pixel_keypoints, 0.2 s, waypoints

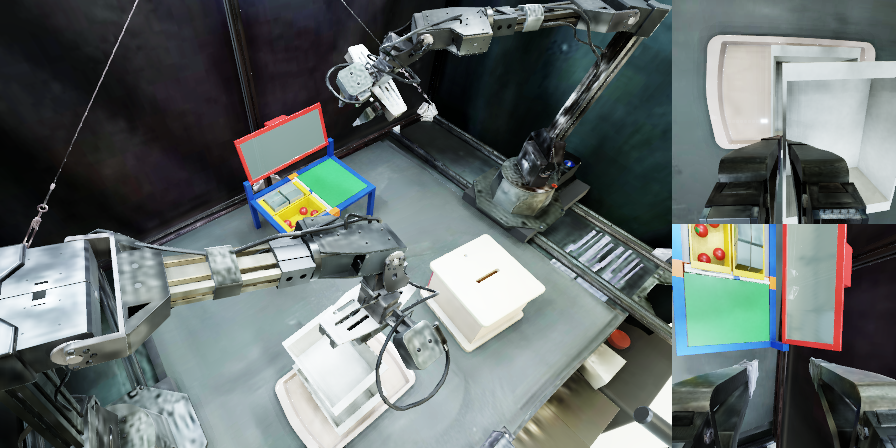R 29 -233 753, -53 37 77, -56 -83 2, 45. L 34 176 568, -10 73 67, -77 38 -52, 2. Camera 681, 0 -65 -76

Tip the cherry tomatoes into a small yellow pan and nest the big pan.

R550275500521351500506317500 L540607510521678512530668508
